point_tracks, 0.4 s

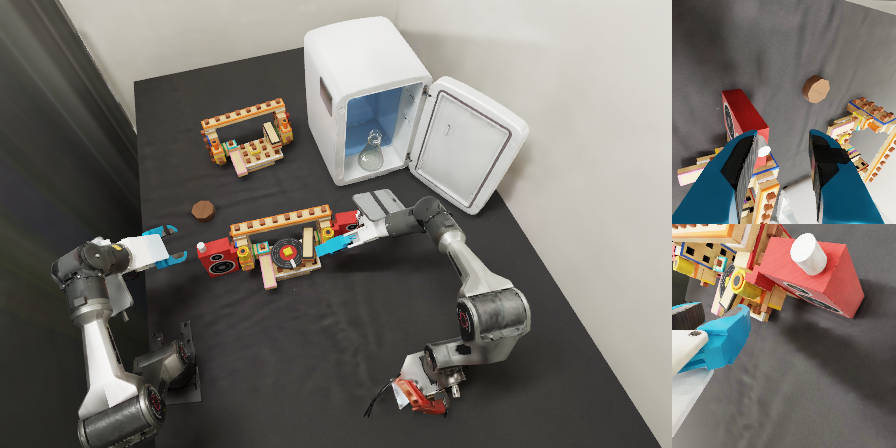R -25 66 1012, -72 23 66, 65 -13 75, 43. L -382 46 943, 7 -5 100, -39 -92 -2, 45. Camera 1030, 1 -51 -86
0: (361.9, 240.7, 0.933)
1: (317.6, 252.3, 0.988)
2: (334.0, 247.9, 1.036)
10: (148.3, 249.1, 0.823)
11: (169.9, 230.8, 0.942)
12: (181.0, 256.0, 0.944)

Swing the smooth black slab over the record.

0: (359.8, 241.7, 0.940)
1: (316.0, 253.9, 0.994)
2: (332.4, 249.9, 1.042)
10: (148.3, 249.1, 0.823)
11: (170.0, 230.7, 0.942)
12: (181.1, 256.2, 0.944)
